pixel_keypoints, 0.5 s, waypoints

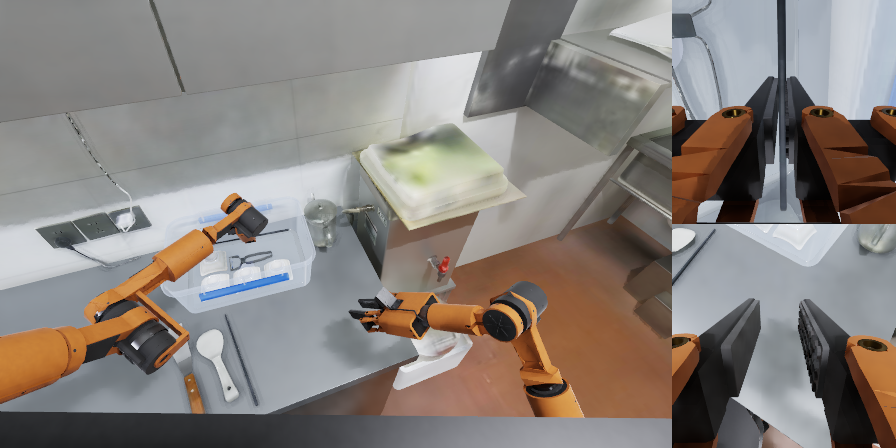R 54 190 713, -55 16 82, 63 -57 53, 25. L -272 38 1034, -11 26 96, -21 -95 23, 4. Base. Camera 846, 0 -69 -73

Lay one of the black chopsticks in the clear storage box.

R562632500517639498531614502 L413512541418521535418528538 B500500500
